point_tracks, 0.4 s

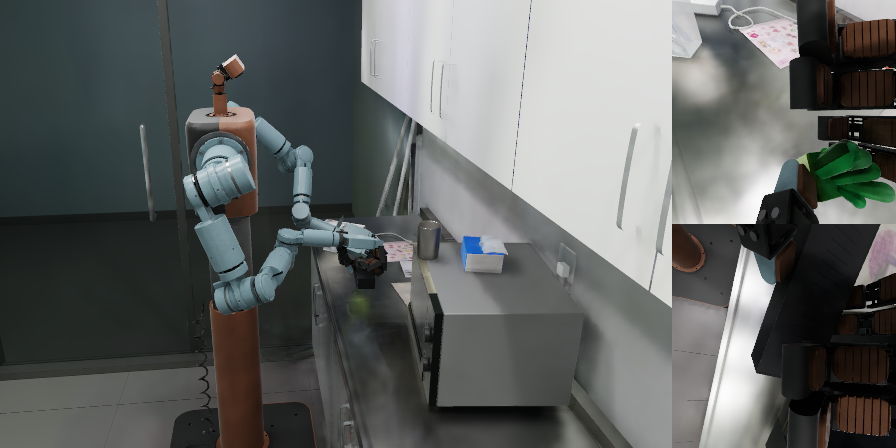R 86 144 1854, -8 97 24, -99 -10 9, 52, tips -68 -68 111, -85 -135 118, -59 -139 115, -14 -82 61, 5 -92 53. L 89 157 2255, -9 64 76, 100 5 7, 21, tips -66 82 99, -75 122 111, -46 116 103, -12 82 61, 8 92 53. Camera 992, 0 -94 -34
0: (367.7, 233.2, 1.826)
1: (376.0, 272.4, 1.851)
2: (352.5, 269.9, 1.857)
3: (-0.068, -0.068, 0.111)
4: (-0.085, -0.135, 0.118)
5: (-0.059, -0.139, 0.115)
6: (-0.014, -0.082, 0.061)
7: (0.005, -0.092, 0.053)
10: (363.9, 246.3, 2.163)
11: (365.5, 266.4, 2.256)
12: (354.5, 266.0, 2.253)
13: (-0.066, 0.082, 0.099)
14: (-0.075, 0.122, 0.111)
15: (-0.046, 0.116, 0.103)
16: (-0.012, 0.082, 0.061)
17: (0.008, 0.092, 0.053)

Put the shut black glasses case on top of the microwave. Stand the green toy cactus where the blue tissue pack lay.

0: (381.3, 217.1, 1.718)
1: (386.9, 258.4, 1.746)
2: (368.4, 256.9, 1.747)
3: (-0.069, -0.068, 0.111)
5: (-0.059, -0.140, 0.115)
6: (-0.014, -0.082, 0.062)
7: (0.005, -0.092, 0.054)
10: (360.3, 262.1, 2.054)
11: (365.2, 283.1, 2.143)
12: (354.4, 281.6, 2.148)
15: (-0.046, 0.115, 0.102)
